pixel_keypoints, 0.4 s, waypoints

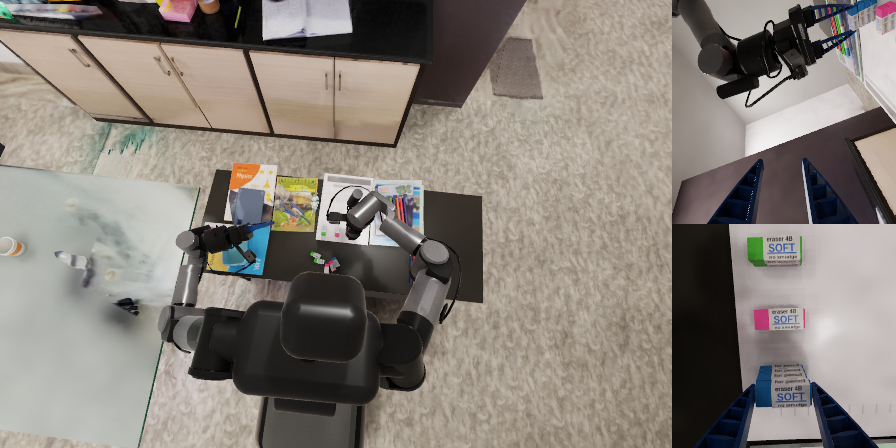R 61 23 1259, -16 27 95, 11 -95 29, 43. L -235 -3 1095, 96 -27 8, -11 -8 99, 29. Camera 1266, 1 -30 -95

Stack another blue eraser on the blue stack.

R521497502514517503515501500 L402512500436498505434500495
